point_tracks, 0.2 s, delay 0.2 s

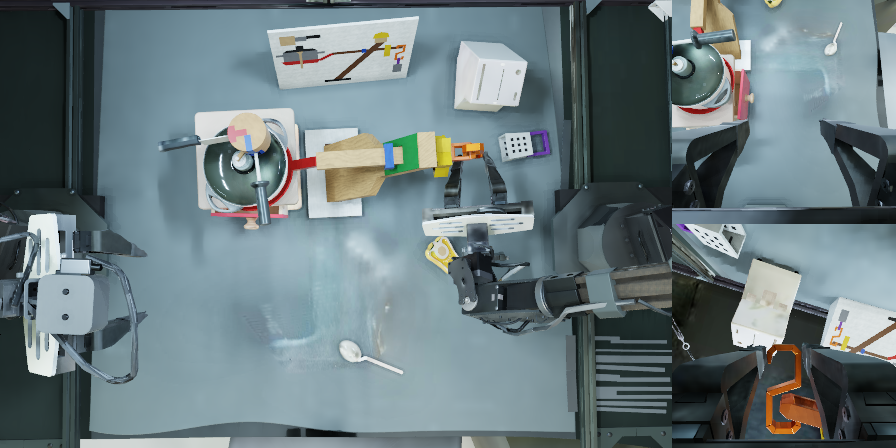R 205 -95 740, 7 -90 43, -96 6 27, 28. L -224 68 558, 57 4 82, 1 100 -6, 60. Camera 848, 1 -5 -100
0: (477.7, 233.3, 0.689)
1: (490.3, 158.7, 0.734)
2: (456.7, 161.7, 0.747)
10: (20.1, 292.5, 0.459)
11: (136.2, 320.7, 0.555)
12: (136.9, 248.7, 0.560)

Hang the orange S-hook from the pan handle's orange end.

0: (478.0, 234.6, 0.693)
1: (480.1, 160.9, 0.741)
2: (466.3, 162.2, 0.746)
10: (19.9, 292.7, 0.459)
11: (136.0, 321.3, 0.556)
12: (136.8, 248.5, 0.560)
